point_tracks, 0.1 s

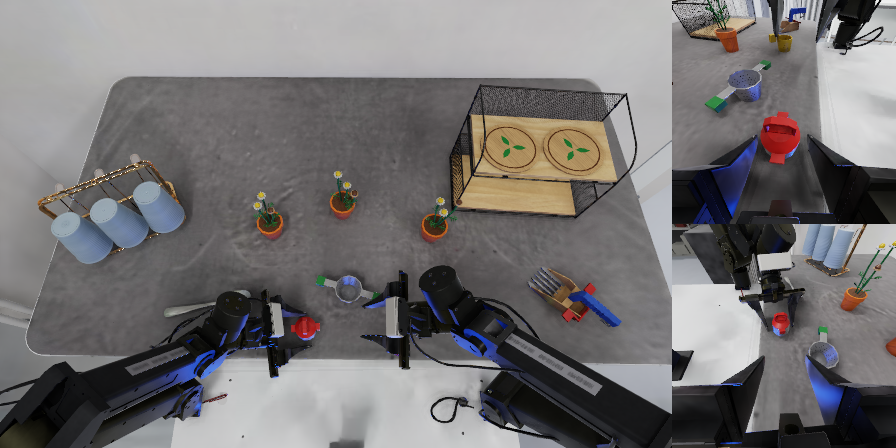R 62 188 775, -81 20 56, 7 -91 41, 52. L -70 224 846, 82 9 56, 18 89 -41, 65. Camera 887, -1 -41 -91
0: (426.2, 317.2, 0.708)
1: (367.6, 340.6, 0.761)
2: (368.8, 302.9, 0.790)
10: (248.8, 333.8, 0.779)
11: (305.8, 351.1, 0.828)
12: (299.8, 310.4, 0.864)

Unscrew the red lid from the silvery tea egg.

0: (426.2, 317.2, 0.709)
1: (367.6, 340.5, 0.761)
2: (368.8, 303.1, 0.790)
10: (251.6, 333.2, 0.781)
11: (308.6, 348.9, 0.832)
12: (302.0, 309.1, 0.865)
